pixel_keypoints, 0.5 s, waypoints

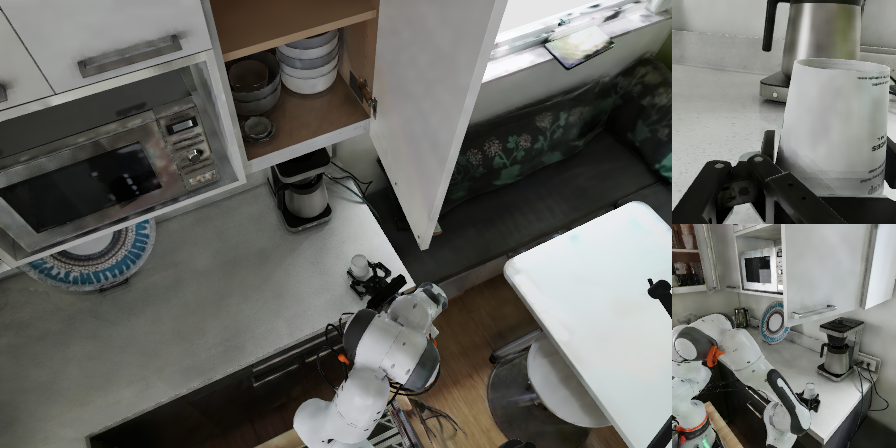R 69 145 1645, -65 -61 45, 76 -58 31, 69. Camera 1529, 0 -53 -85

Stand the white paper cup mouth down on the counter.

R544599509508577506529551511
